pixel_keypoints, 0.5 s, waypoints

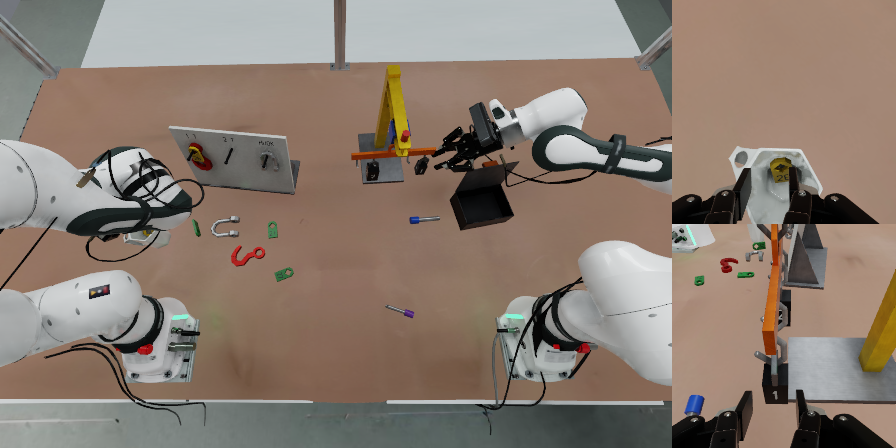R 301 -190 917, -78 29 55, -8 -93 36, 41. L -570 -4 852, -36 14 92, 56 -76 33, 35. Camera 935, -1 -36 -93

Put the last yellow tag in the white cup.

R642380500602421498598391502 L283486487305483491287509488
